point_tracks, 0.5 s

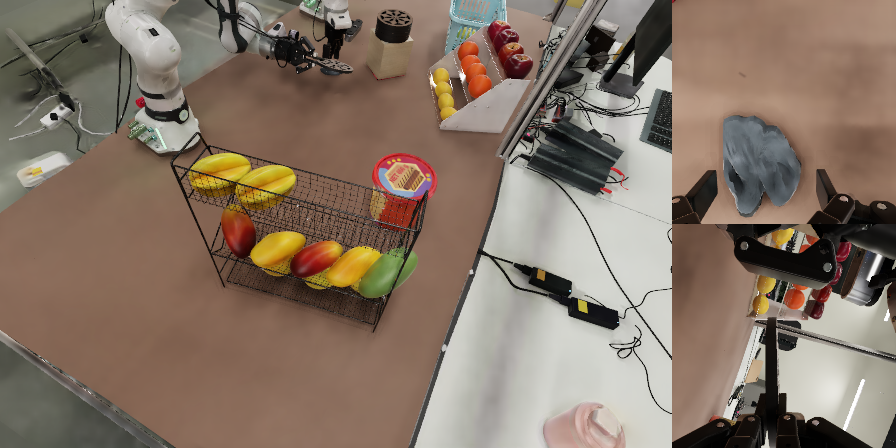R -58 -588 1308, 91 36 -19, 20 -80 -57, 10. L -16 -663 1491, -7 59 81, -40 72 -56, 86. Camera 871, 6 -58 -81
0: (290.4, 52.1, 1.331)
1: (319.1, 65.6, 1.317)
2: (320.6, 56.8, 1.300)
10: (334.0, 33.7, 1.395)
11: (326.6, 69.4, 1.461)
12: (337.2, 57.2, 1.521)

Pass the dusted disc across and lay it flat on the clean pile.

0: (290.3, 52.2, 1.330)
1: (318.7, 63.7, 1.306)
2: (321.0, 59.4, 1.310)
10: (336.3, 9.8, 1.319)
11: (330.5, 46.4, 1.397)
12: (337.9, 38.3, 1.436)
